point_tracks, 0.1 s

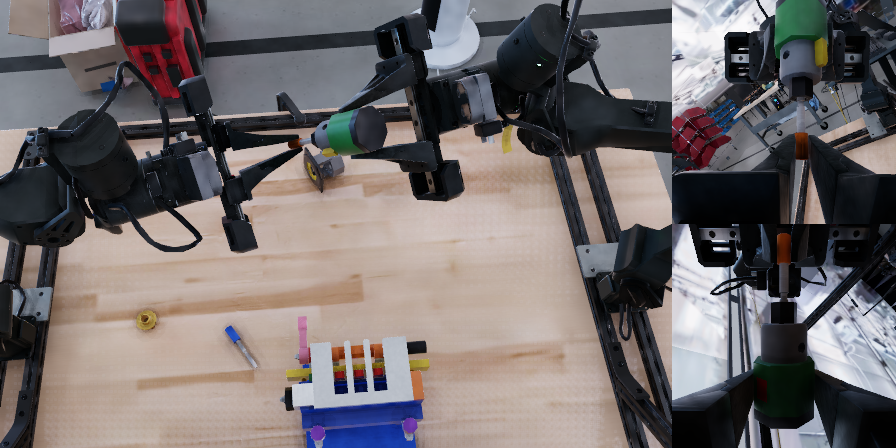R 19 -87 563, -86 33 -40, 26 94 20, 40. L -50 -82 625, 94 -30 15, 27 94 21, 9. Camera 904, -1 -44 -90
0: (455.8, 100.0, 0.611)
1: (348.5, 99.6, 0.557)
2: (364.7, 161.7, 0.569)
10: (175.5, 178.7, 0.607)
11: (292.4, 158.9, 0.628)
12: (284.6, 132.3, 0.622)

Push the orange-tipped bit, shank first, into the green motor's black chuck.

0: (455.9, 100.1, 0.611)
1: (354.0, 120.6, 0.561)
2: (359.5, 141.3, 0.565)
10: (177.7, 178.4, 0.604)
11: (294.4, 156.0, 0.624)
12: (288.1, 134.3, 0.619)
